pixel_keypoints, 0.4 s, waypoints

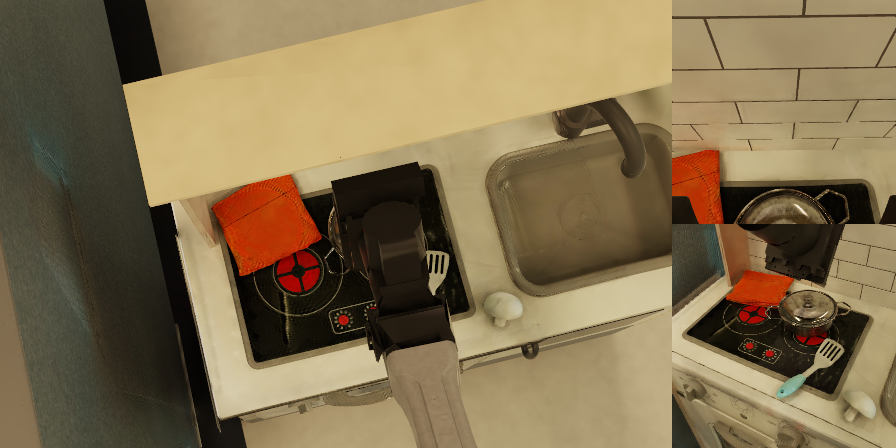R 42 -8 1377, -17 -63 76, 97 -22 4, 39. Camera 1438, 0 -18 -98

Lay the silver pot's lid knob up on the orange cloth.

R559595505511503506563485506
